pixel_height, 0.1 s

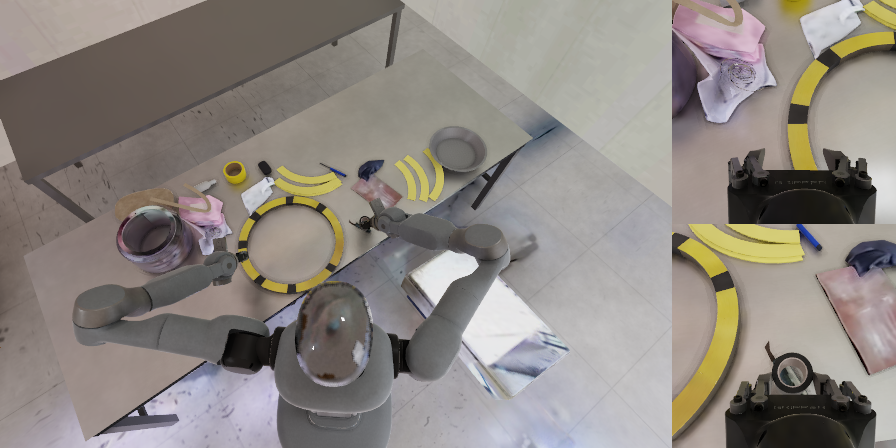R 122 1360 701, -23 87 44, 88 -1 48, 48. L -402 1318 531, -11 87 48, 98 1 20, 71. Camera 1431, 0 89 45, 100 0 0

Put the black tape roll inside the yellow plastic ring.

R360224071500497501457 L236256113500500500501
